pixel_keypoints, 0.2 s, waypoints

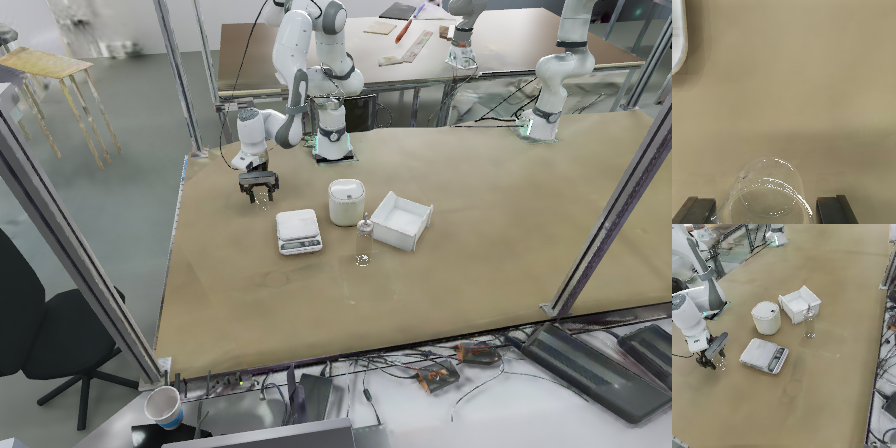R -286 -93 1584, 0 73 68, -99 11 -12, 52. Camera 1051, 0 -74 -68

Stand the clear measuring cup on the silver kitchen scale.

R423418486431457485422457488
